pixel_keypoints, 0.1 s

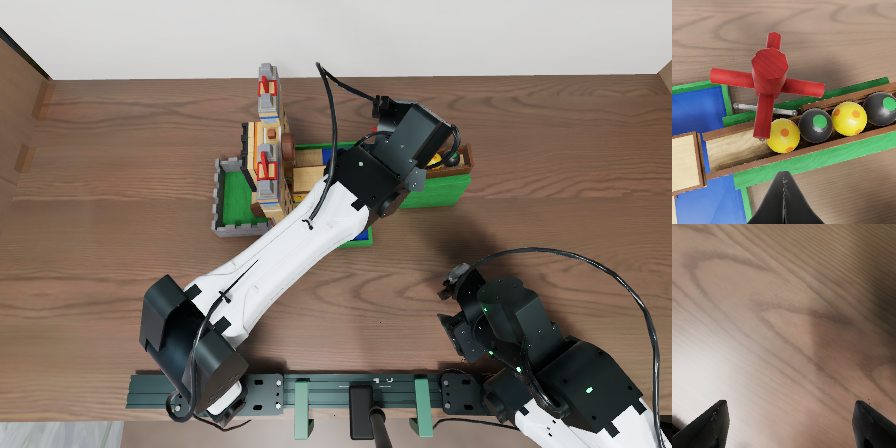R 207 148 646, -25 -10 96, 84 -53 16, 57. L 101 -114 637, 21 -35 91, 98 12 -17, 0. Camera 806, -2 -34 -94

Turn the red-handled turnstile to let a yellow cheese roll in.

R666668500601647499637608501 L558422538568405534557404534
